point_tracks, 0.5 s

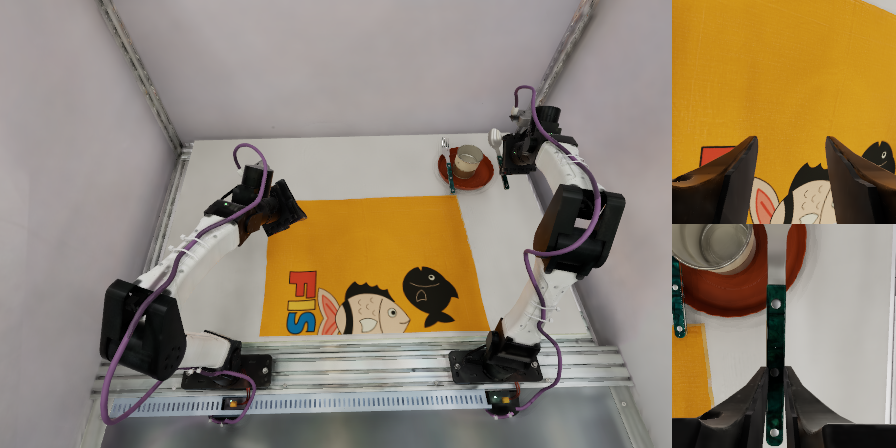R 462 -149 1014, 4 -12 99, 100 1 -4, 12. L -104 -13 907, 29 -14 95, 84 -44 -32, 49. Camera 916, -1 -55 -83
0: (525.3, 167.8, 0.895)
1: (499.0, 169.3, 1.015)
2: (511.0, 169.4, 1.014)
10: (271.0, 225.8, 0.793)
11: (304.9, 212.5, 0.896)
12: (282.3, 225.0, 0.918)

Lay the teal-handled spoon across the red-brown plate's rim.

0: (521.7, 163.9, 0.966)
1: (498.7, 166.2, 1.086)
2: (505.6, 166.3, 1.085)
10: (271.0, 225.8, 0.793)
11: (305.0, 212.5, 0.896)
12: (282.1, 225.1, 0.918)
